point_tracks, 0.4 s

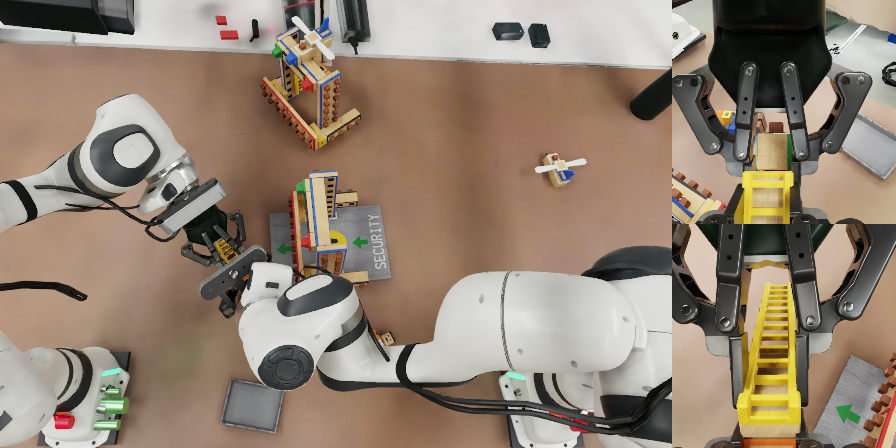R -186 107 875, -36 -24 90, 80 -57 17, 32. L -201 79 853, 47 78 40, -80 57 -17, 31. Camera 1117, 4 -35 -93
0: (256.7, 299.9, 0.767)
1: (234.7, 283.8, 0.870)
2: (255.9, 268.8, 0.879)
10: (199.4, 216.3, 0.804)
11: (224.7, 271.2, 0.848)
12: (246.3, 256.1, 0.857)

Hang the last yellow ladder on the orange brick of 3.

0: (256.0, 297.7, 0.762)
1: (239.6, 276.9, 0.868)
2: (247.9, 271.0, 0.871)
10: (202.3, 219.3, 0.810)
11: (233.1, 269.2, 0.858)
12: (241.6, 263.4, 0.862)
